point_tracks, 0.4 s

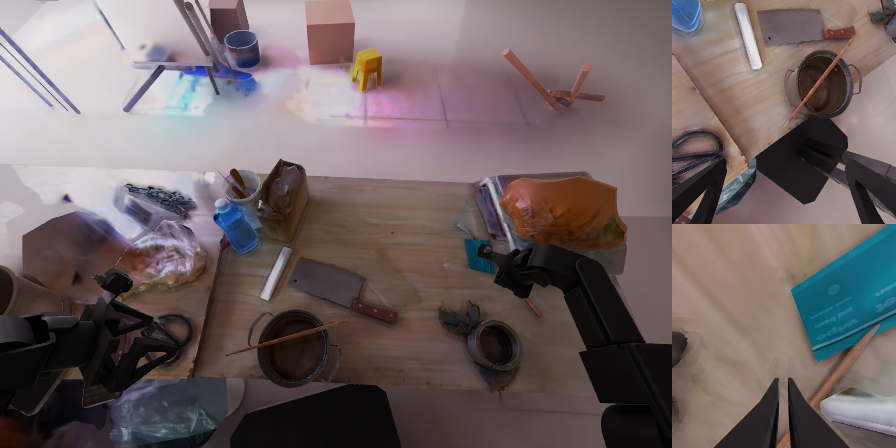R 427 148 723, -2 40 92, 57 -75 34, 7. L -292 182 450, 50 23 84, 78 31 -55, 92. Base. Camera 745, 1 -47 -88
0: (530.1, 269.1, 0.613)
1: (497.7, 284.9, 0.718)
2: (501.4, 276.5, 0.727)
10: (57.5, 345.9, 0.350)
11: (171.6, 355.7, 0.419)
12: (142.8, 318.9, 0.481)
base: (0.000, 0.000, 0.000)

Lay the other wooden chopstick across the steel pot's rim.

0: (527.8, 267.8, 0.621)
1: (499.1, 284.4, 0.725)
2: (502.5, 276.1, 0.734)
10: (57.5, 345.9, 0.350)
11: (171.6, 355.6, 0.419)
12: (142.7, 318.9, 0.481)
base: (0.000, 0.000, 0.001)
